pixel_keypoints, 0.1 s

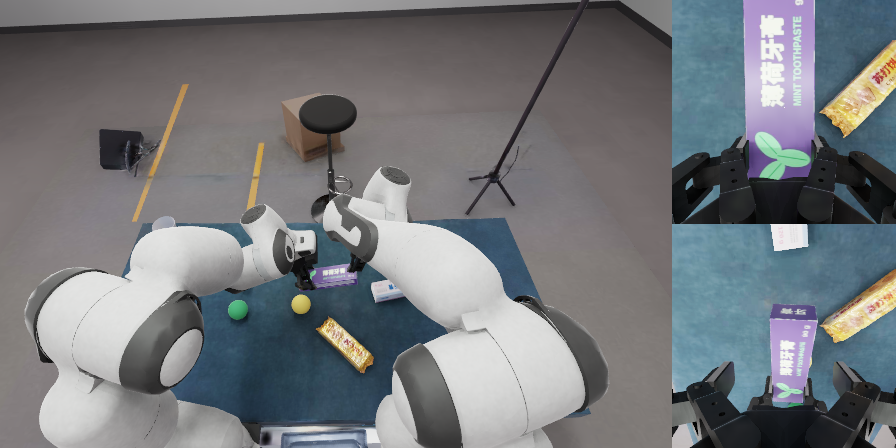R 38 91 970, -27 59 76, 8 80 -60, 85. L -74 165 1041, 37 58 73, 5 77 -64, 47. Camera 1069, -3 -62 -79

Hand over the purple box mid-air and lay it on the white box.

R528510489515528488517571491 L462550490480585506479574481
